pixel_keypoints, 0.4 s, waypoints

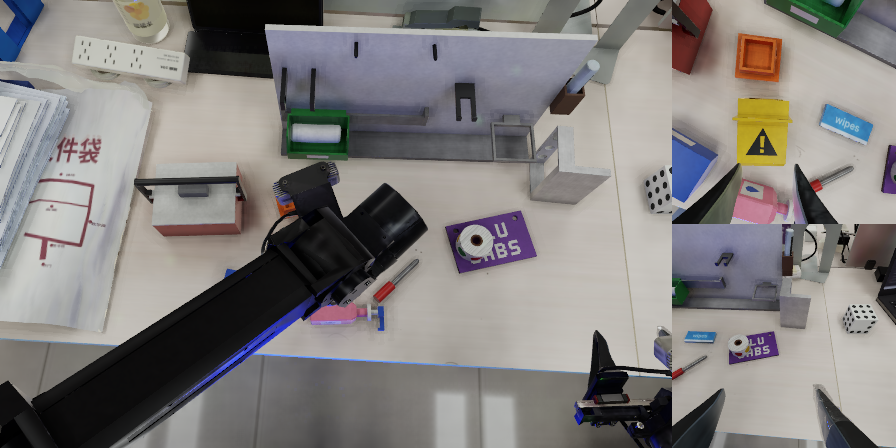R 306 122 544, -3 -67 74, 100 -3 1, 67. L -9 26 673, -8 -9 99, 93 -37 4, 37. Camera 759, 1 -31 -95

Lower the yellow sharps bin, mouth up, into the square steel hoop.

R853847500750677500837673500 L501555546512534542468555535
